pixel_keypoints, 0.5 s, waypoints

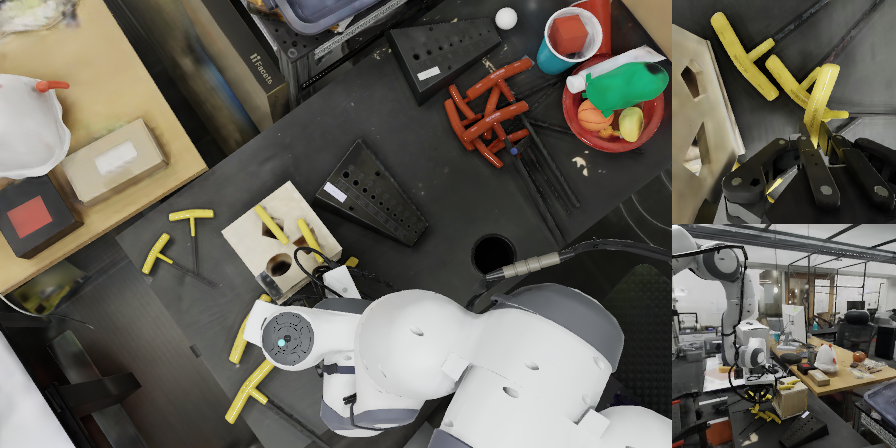R -33 194 1331, 8 14 99, 41 90 -16, 17. Camera 1387, 1 -14 -99

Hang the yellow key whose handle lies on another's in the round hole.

R466710453482661452484678459
